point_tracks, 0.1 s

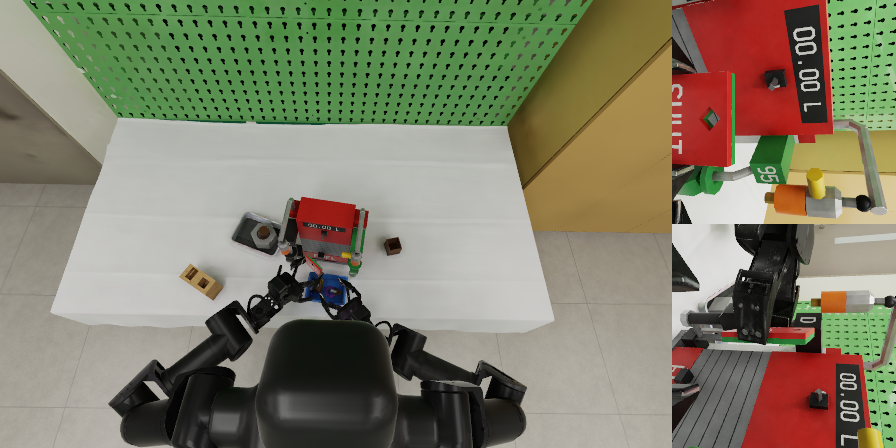R -18 202 1078, -62 -65 43, 78 -58 25, 66. L -70 135 1062, 69 -57 45, 71 66 -25, 64. Camera 1249, 2 -42 -91
0: (355.1, 317.4, 1.026)
1: (319.7, 296.7, 1.067)
2: (341.0, 279.6, 1.089)
10: (284.3, 292.9, 1.008)
11: (322.9, 276.7, 1.051)
12: (304.2, 258.1, 1.072)

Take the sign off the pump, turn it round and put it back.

0: (354.6, 314.2, 1.021)
1: (315.3, 299.7, 1.052)
2: (335.3, 277.9, 1.078)
10: (276.6, 291.7, 1.015)
11: (313.5, 276.1, 1.059)
12: (305.4, 265.1, 1.072)
